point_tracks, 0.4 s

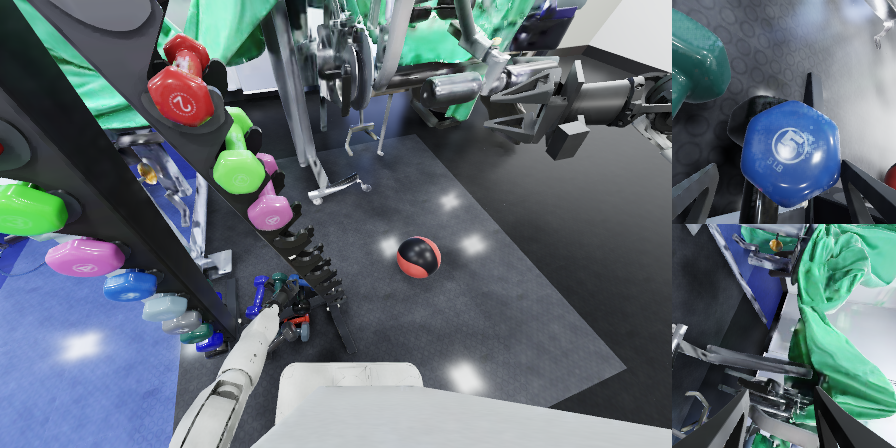R 285 -201 379, -85 -17 49, -31 -59 -75, 46. L -222 307 1047, 24 -28 93, 65 -66 -37, 88. Base. Camera 1168, 0 -57 -82
0: (592.2, 104.6, 0.320)
1: (490.8, 128.7, 0.404)
2: (500.0, 92.4, 0.355)
10: (279.4, 301.3, 0.936)
11: (297.6, 280.0, 1.027)
12: (285.0, 292.1, 1.067)
base: (0.000, 0.000, 0.000)

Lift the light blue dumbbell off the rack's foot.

0: (592.6, 104.4, 0.320)
1: (491.0, 128.9, 0.404)
2: (500.3, 92.0, 0.354)
10: (280.2, 299.3, 0.958)
11: (298.7, 277.9, 1.040)
12: (287.3, 288.7, 1.090)
